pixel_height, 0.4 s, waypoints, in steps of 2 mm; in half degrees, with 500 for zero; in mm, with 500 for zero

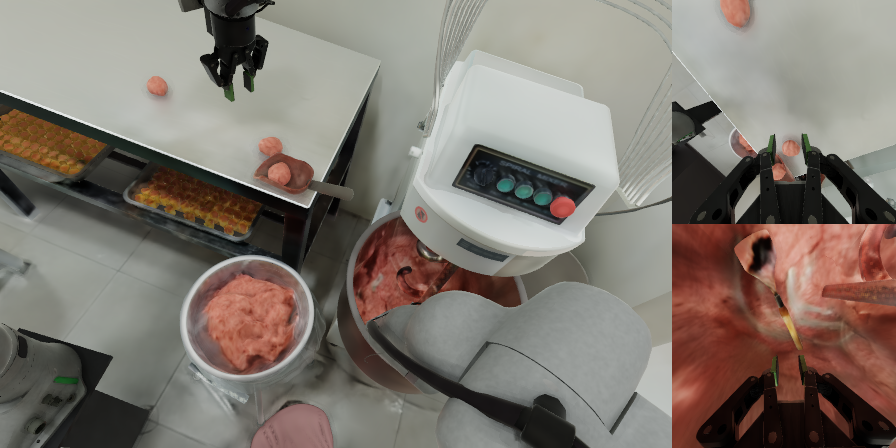R 405 955 233, 20 98 5, 64 -17 75, 36. L -123 506 643, 0 100 0, 70 0 72, 44. Camera 1423, 13 83 54, 99 -16 0

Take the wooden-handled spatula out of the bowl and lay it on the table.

R434354209489457518501 L239089458500500500499
